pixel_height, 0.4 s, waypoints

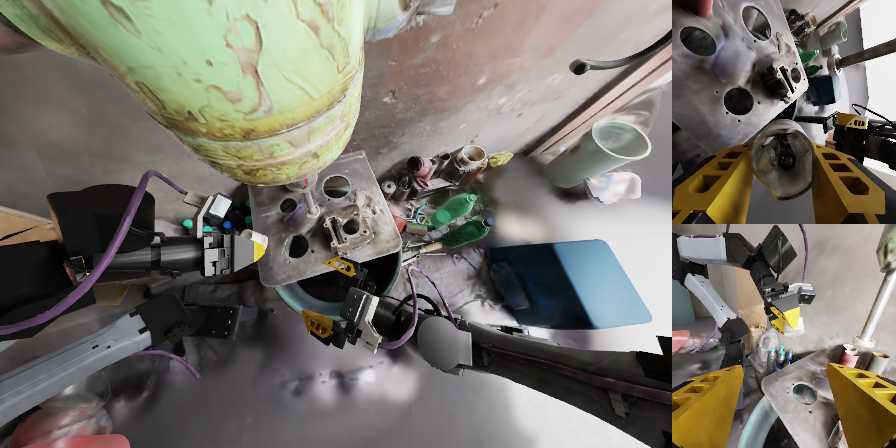R -41 357 20, -92 -8 39, 40 -12 91, 81. L -172 353 95, 70 67 27, 72 -65 -25, 47. Camera 551, -3 93 37, 100 3 0

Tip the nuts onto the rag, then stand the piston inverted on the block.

R319289194500500500501 L278265215497511470483
